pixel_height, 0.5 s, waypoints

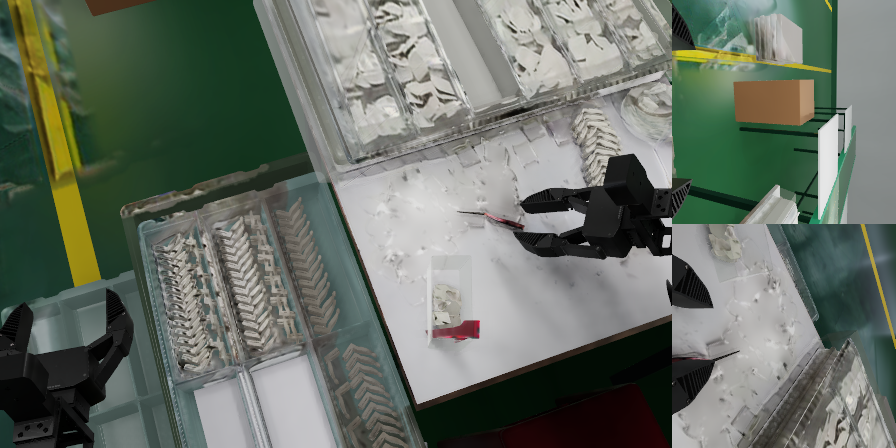R 272 887 385, -74 62 25, 32 1 95, 43. L -320 782 249, -16 28 95, 98 -2 17, 94. Camera 969, 0 92 40, 100 0 0

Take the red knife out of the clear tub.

R513295126490475454501
